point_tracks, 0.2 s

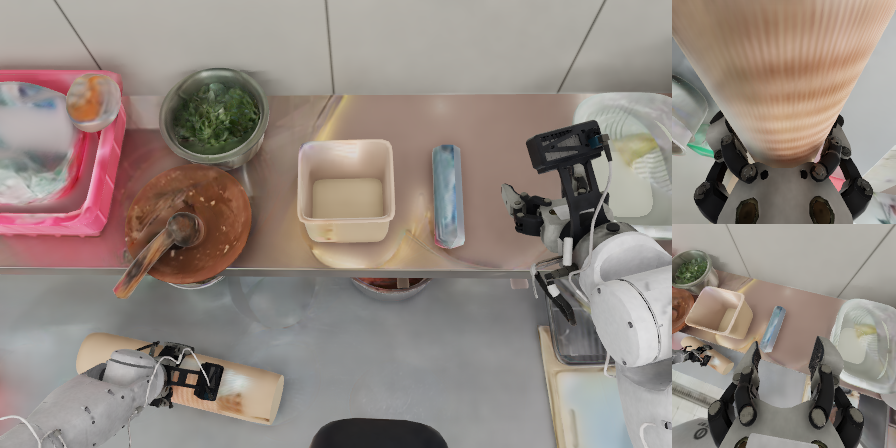R 245 -50 732, -20 -54 82, 96 -26 6, 71. L -336 316 1246, 9 19 98, -21 96 -17, 107. Camera 1324, -5 -38 -92
0: (587.6, 237.4, 0.633)
1: (499.4, 192.8, 0.729)
2: (568.9, 173.5, 0.734)
10: (153.7, 378.1, 1.129)
11: (168.5, 405.1, 1.236)
12: (183.7, 344.5, 1.257)

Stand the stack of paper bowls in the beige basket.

0: (587.5, 237.3, 0.633)
1: (499.0, 192.8, 0.729)
2: (569.1, 173.5, 0.734)
10: (153.4, 375.4, 1.092)
11: (171.0, 392.3, 1.203)
12: (180.8, 349.8, 1.216)
